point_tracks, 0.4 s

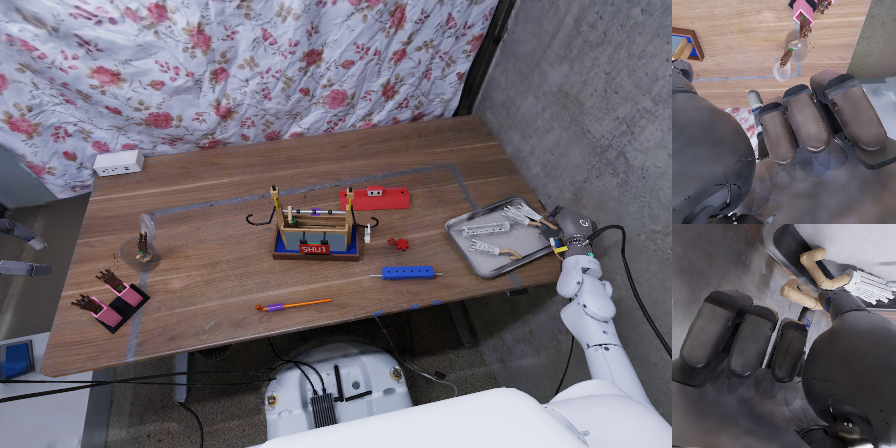R 621 -4 989, 5 2 100, -73 68 2, 7, tips -40 -147 232, -41 -164 235, -20 -140 138, -1 -141 133, 16 -150 128. L -457 59 510, 37 53 76, -66 -42 62, 59, tips -91 129 214, -93 203 219, -43 153 124, -25 150 119, -9 162 112. Camera 878, 0 -57 -83
0: (572.7, 221.6, 0.869)
1: (549.5, 219.5, 0.989)
2: (542.5, 225.8, 0.989)
3: (-0.040, -0.147, 0.232)
4: (-0.041, -0.164, 0.235)
5: (-0.020, -0.140, 0.138)
6: (-0.001, -0.141, 0.133)
7: (0.016, -0.150, 0.128)
10: (-65.1, 219.9, 0.419)
11: (33.6, 250.3, 0.534)
12: (38.7, 276.2, 0.485)
13: (-0.091, 0.129, 0.214)
14: (-0.093, 0.203, 0.219)
15: (-0.043, 0.153, 0.124)
16: (-0.025, 0.150, 0.119)
17: (-0.009, 0.162, 0.112)

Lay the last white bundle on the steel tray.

0: (572.1, 221.9, 0.872)
1: (550.2, 218.9, 0.991)
2: (540.5, 227.7, 0.992)
10: (-57.5, 220.4, 0.431)
11: (37.4, 250.1, 0.546)
12: (42.7, 275.1, 0.497)
13: (-0.091, 0.128, 0.214)
14: (-0.094, 0.204, 0.219)
